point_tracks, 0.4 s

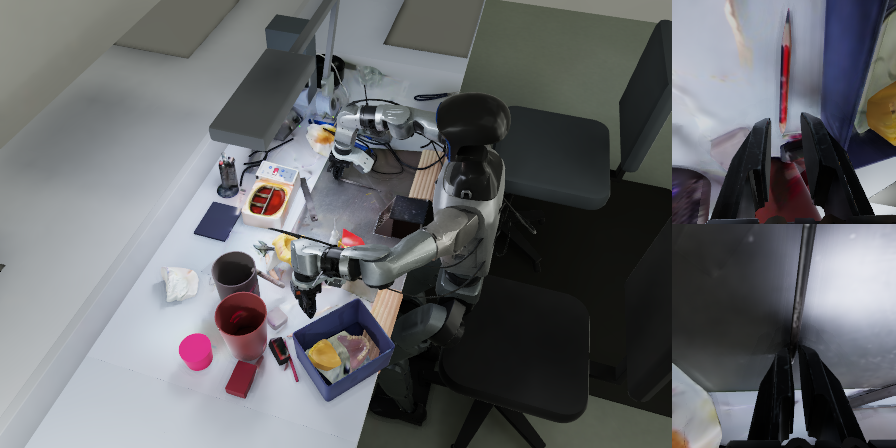R 4 -140 1589, -13 61 78, -35 71 -61, 4. L -65 200 1240, 1 82 57, 39 52 -76, 18. Camera 1125, 0 -65 -76
0: (343.4, 146.1, 1.495)
1: (338.9, 173.1, 1.596)
2: (336.0, 178.6, 1.581)
10: (305.2, 271.1, 1.172)
11: (310.3, 317.4, 1.226)
12: (304.5, 306.7, 1.255)

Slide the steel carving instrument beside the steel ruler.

0: (343.9, 145.1, 1.498)
1: (339.3, 172.3, 1.598)
2: (336.6, 177.4, 1.584)
10: (305.1, 271.1, 1.172)
11: (310.2, 317.3, 1.226)
12: (304.6, 306.9, 1.254)
